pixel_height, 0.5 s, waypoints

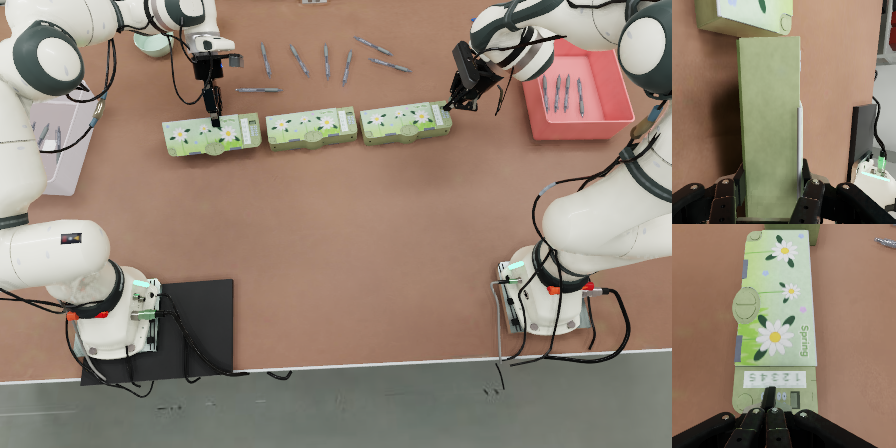R 312 1027 735, -45 89 -7, -17 -1 98, 0. L -329 1026 686, 9 63 -77, 9 -77 -63, 48. Camera 1105, 0 94 35, 100 0 0

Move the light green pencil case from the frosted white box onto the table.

R446110068499502502500 L217122081499500500462
